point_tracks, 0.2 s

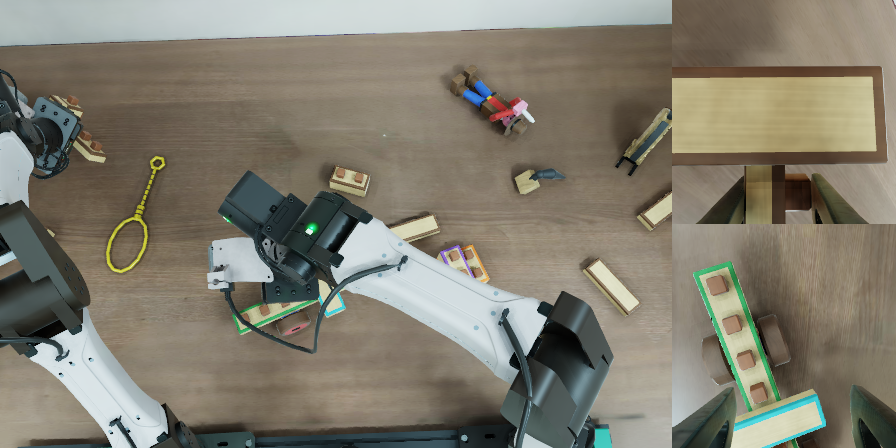R -79 63 767, -28 23 93, -10 -97 21, 52. L -443 -156 939, 1 -26 97, 53 -82 -22, 26. Camera 896, 0 -35 -94
0: (296.7, 254.3, 0.655)
1: (280.2, 296.4, 0.760)
2: (275.9, 244.0, 0.775)
10: (33.2, 139.0, 0.823)
11: (77.1, 119.1, 0.934)
12: (65.4, 142.8, 0.944)

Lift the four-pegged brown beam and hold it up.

0: (305.3, 255.5, 0.662)
1: (278.5, 295.5, 0.764)
2: (282.4, 242.7, 0.781)
10: (41.8, 141.3, 0.789)
11: (88.8, 123.7, 0.900)
12: (85.4, 135.0, 0.906)
